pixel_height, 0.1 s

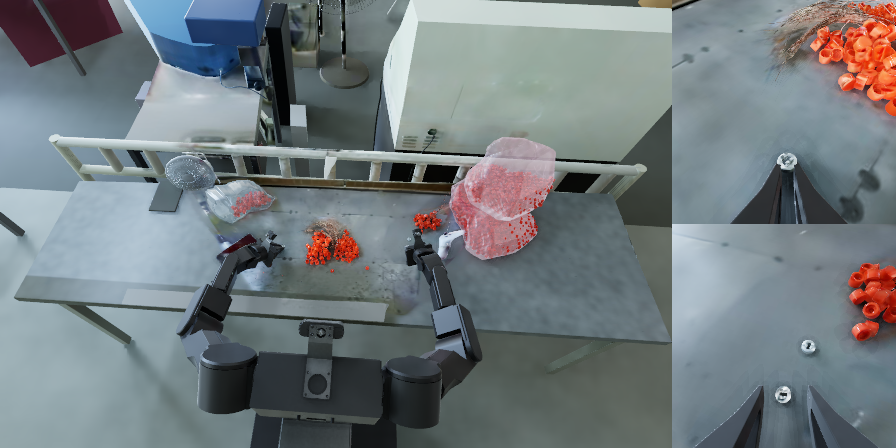R 302 1284 736, -21 65 73, 96 0 28, 31. L -205 1303 741, 63 55 55, 66 0 -75, 8. Camera 1316, 1 84 55, 100 -1 0

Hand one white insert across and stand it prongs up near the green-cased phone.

R410248027500500500501 L281248013500500500515
